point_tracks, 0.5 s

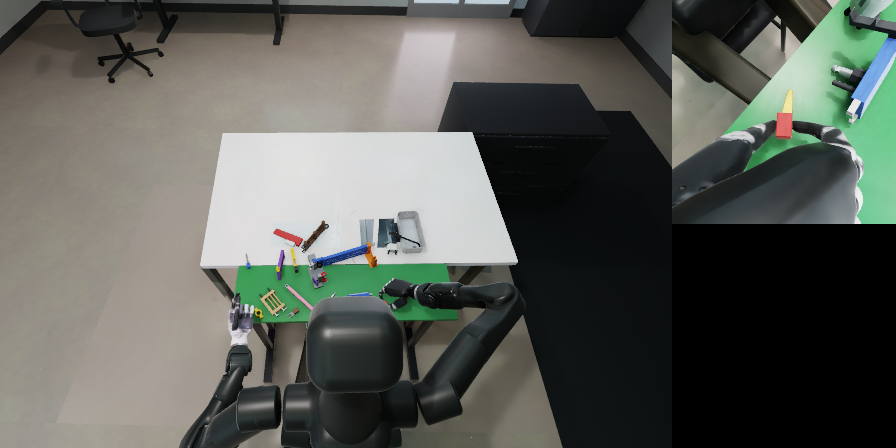R 181 302 1255, -36 73 58, -65 -64 40, 13, tips 3 95 165, 2 130 184, -10 96 122, -27 101 119, -48 106 117. L -330 241 1134, 11 -98 -18, -33 -21 92, 21, tips -4 103 163, -3 145 171, 7 110 114, 24 113 115, 42 111 114. Camera 1249, 1 -56 -83
0: (399.4, 284.6, 1.185)
1: (387.7, 307.9, 1.248)
2: (381.3, 301.3, 1.262)
3: (0.003, 0.095, 0.165)
4: (0.002, 0.130, 0.184)
5: (-0.010, 0.096, 0.122)
6: (-0.027, 0.101, 0.119)
7: (-0.048, 0.106, 0.117)
10: (236.5, 328.1, 1.156)
11: (238.1, 292.9, 1.153)
12: (238.9, 297.9, 1.115)
13: (-0.004, 0.103, 0.163)
14: (-0.003, 0.145, 0.171)
15: (0.007, 0.110, 0.114)
16: (0.024, 0.113, 0.115)
17: (0.042, 0.111, 0.114)

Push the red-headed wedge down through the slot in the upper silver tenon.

0: (393.6, 265.0, 1.129)
1: (384.0, 279.0, 1.230)
2: (379.3, 276.0, 1.231)
10: (236.5, 328.0, 1.156)
11: (238.1, 292.7, 1.155)
12: (238.9, 298.0, 1.114)
13: (-0.004, 0.104, 0.163)
